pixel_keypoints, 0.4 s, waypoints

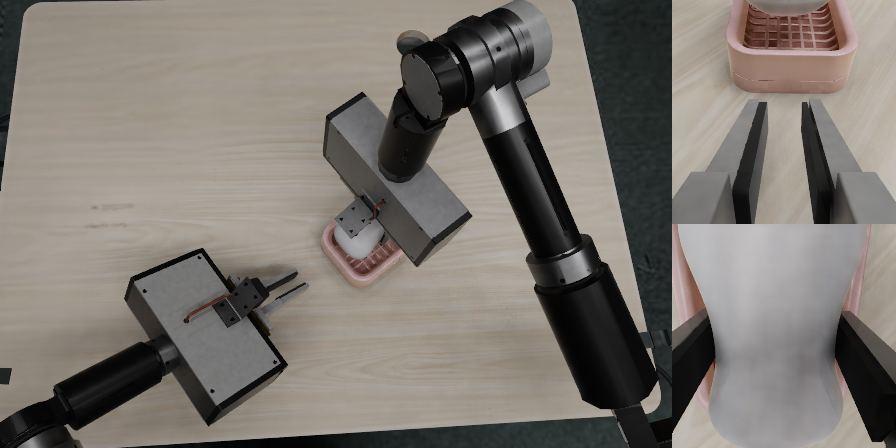R 44 -2 649, -7 32 95, -62 -76 21, 40. L -49 68 635, 67 -32 67, 61 75 -25, 13. Camera 679, 5 -30 -95

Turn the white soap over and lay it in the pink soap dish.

R556439503555524504526471502 L373668502463606507452586501
